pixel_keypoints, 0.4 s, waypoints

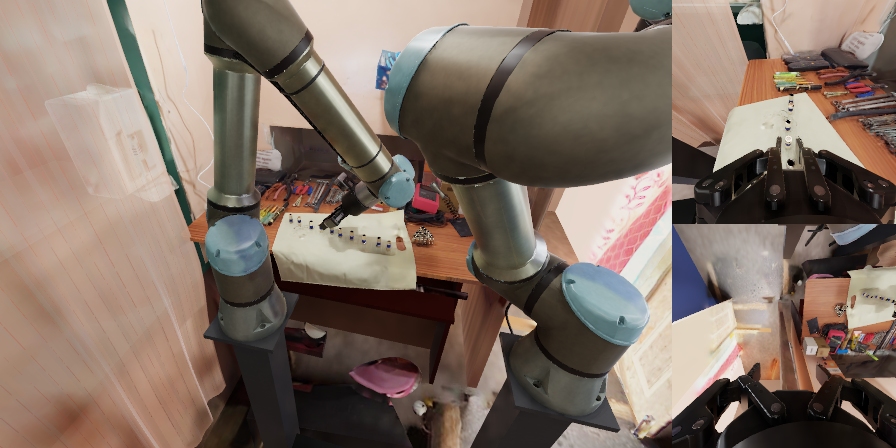R 563 -250 667, 11 49 87, -97 -15 21, 88. L -32 -3 1003, -65 44 62, 38 -52 76, 25. Camera 600, -1 -83 -56

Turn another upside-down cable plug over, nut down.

L514474508489499498486504517
